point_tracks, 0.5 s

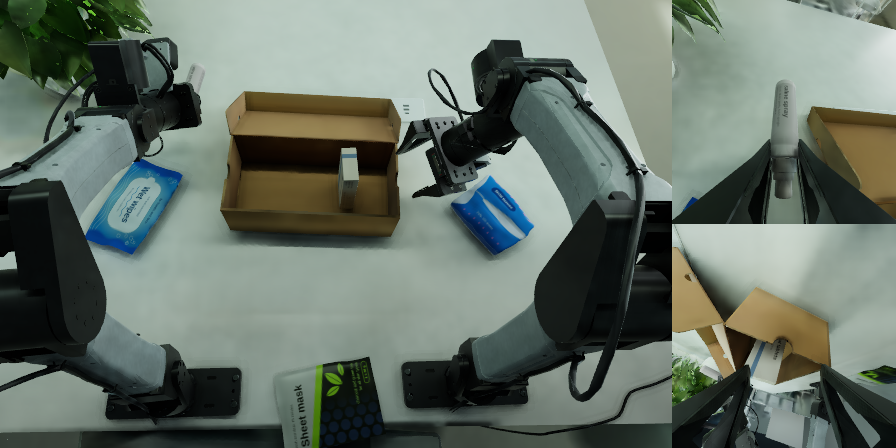R 125 -86 657, -55 28 79, 32 94 -11, 73. L -260 -216 705, 10 -43 90, 99 -6 -14, 27. Camera 699, 5 -38 -92
0: (472.4, 138.6, 0.562)
1: (402.8, 145.1, 0.662)
2: (422.3, 198.2, 0.651)
10: (152.9, 112.9, 0.597)
11: (200.2, 99.3, 0.702)
12: (175.1, 102.1, 0.708)

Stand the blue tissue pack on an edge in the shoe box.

0: (505.3, 161.2, 0.558)
1: (429.5, 161.7, 0.656)
2: (460.8, 209.0, 0.668)
10: (175.6, 93.1, 0.543)
11: (217.9, 91.5, 0.655)
12: (196.5, 102.9, 0.661)
